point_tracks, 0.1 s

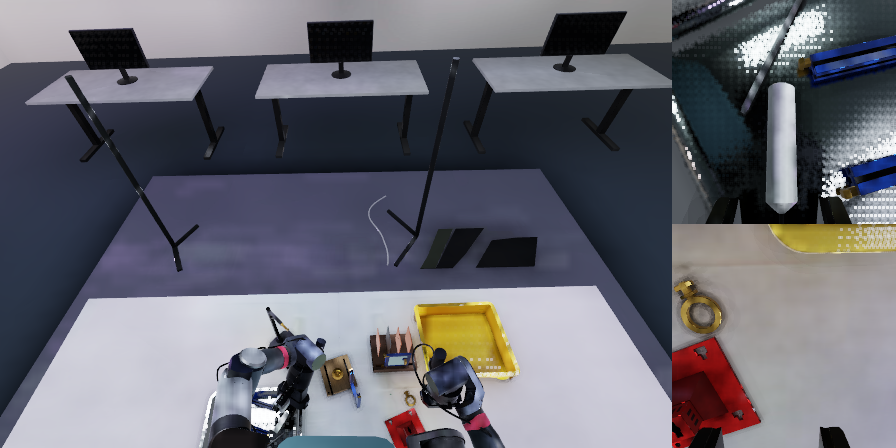R 342 596 1086, 8 70 71, 100 -7 -5, 45. L -174 672 1174, -31 93 18, -86 -36 37, 36. Camera 1337, -3 -69 -73
0: (443.5, 389.7, 1.001)
1: (428.1, 402.1, 1.088)
2: (447.8, 401.3, 1.085)
10: (297.5, 381.5, 1.151)
11: (282.0, 405.1, 1.184)
12: (294.3, 413.8, 1.163)

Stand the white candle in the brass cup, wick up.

10: (296.5, 383.8, 1.152)
11: (280.9, 407.4, 1.185)
12: (293.2, 416.2, 1.164)
